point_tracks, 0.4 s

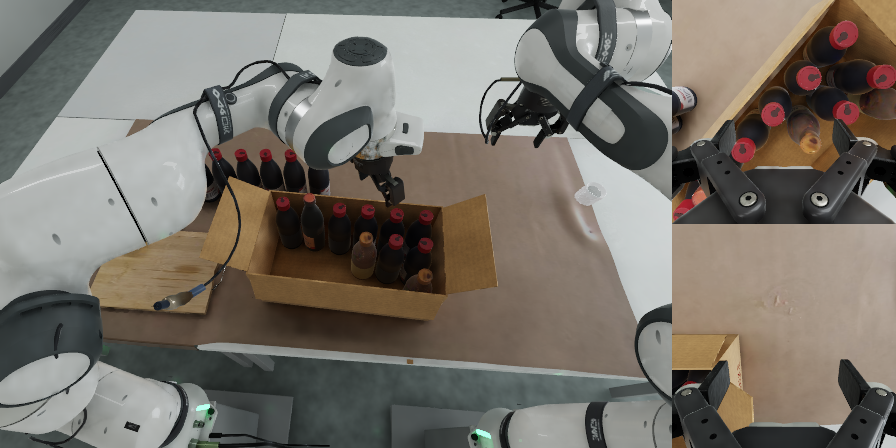R 390 -175 733, 3 52 85, 99 8 -8, 88. L 89 -72 727, 17 44 88, 57 69 -45, 87. Camera 871, -1 -52 -85
0: (540.6, 98.5, 0.631)
1: (488.2, 142.8, 0.738)
2: (539.0, 146.0, 0.729)
10: (373.2, 157.1, 0.621)
11: (392.7, 207.5, 0.703)
12: (362.0, 175.5, 0.751)

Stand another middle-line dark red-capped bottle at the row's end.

10: (388.8, 186.1, 0.614)
11: (406.0, 233.0, 0.698)
12: (373.4, 199.2, 0.744)
